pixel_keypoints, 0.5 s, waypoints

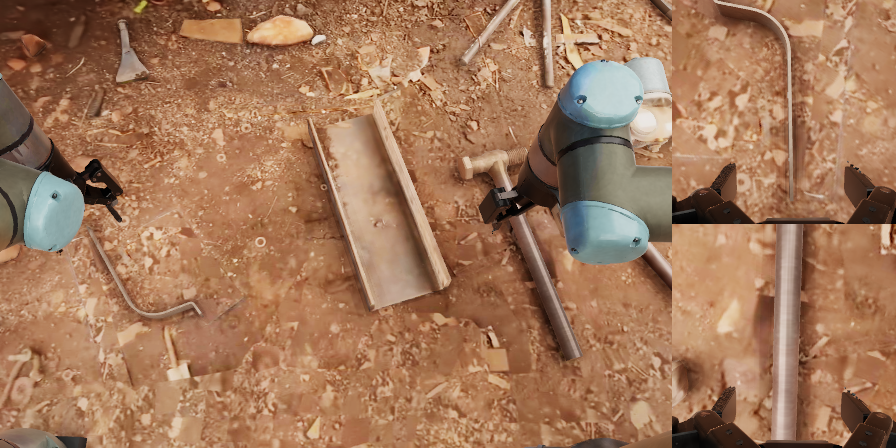R 275 -10 898, 1 39 92, -97 24 -9, 87. L -366 12 903, 15 57 81, -84 51 -21, 87. Camera 867, -2 -40 -92

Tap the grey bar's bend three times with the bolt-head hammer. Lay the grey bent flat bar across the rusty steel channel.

R707440513704485509662501513 L214441508237531512275500502
